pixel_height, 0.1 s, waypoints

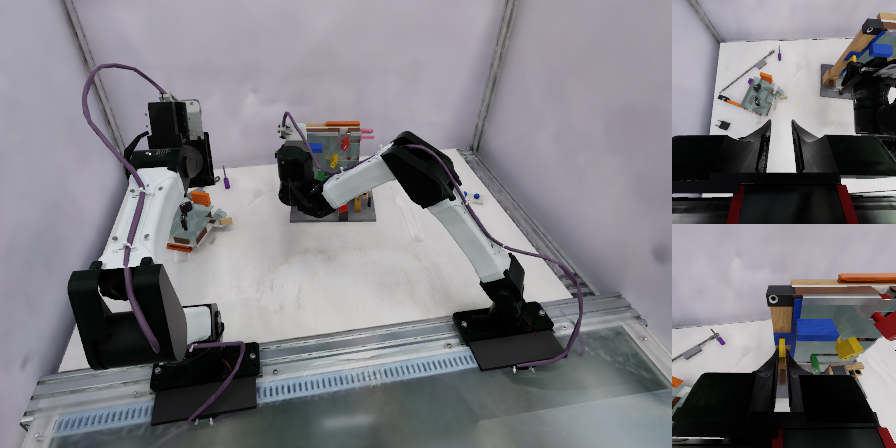R -102 553 926, -3 -1 100, 100 0 3, 9. L -284 459 721, -12 44 89, 99 0 13, 30. Camera 727, 0 63 77, 100 0 0

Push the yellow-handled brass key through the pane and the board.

R297162177498499500491 L199175268500500501501
